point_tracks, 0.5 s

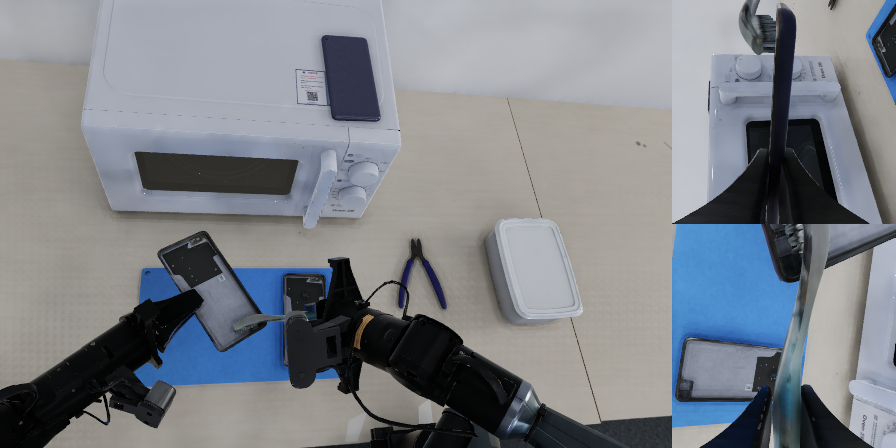R -27 121 707, -51 -3 86, -7 -99 -7, 14. L -182 100 670, 66 -48 58, -35 49 80, 6. Camera 867, 21 -42 -88
0: (365.8, 333.5, 0.604)
1: (316.3, 327.6, 0.708)
2: (314.5, 302.6, 0.706)
10: (104.9, 363.2, 0.600)
11: (190.2, 306.8, 0.680)
12: (192.9, 299.1, 0.659)

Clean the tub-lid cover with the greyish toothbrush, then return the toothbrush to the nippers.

0: (369.1, 333.5, 0.607)
1: (320.2, 324.5, 0.712)
2: (319.2, 309.7, 0.711)
10: (104.9, 363.2, 0.600)
11: (190.5, 305.9, 0.678)
12: (192.6, 300.0, 0.662)
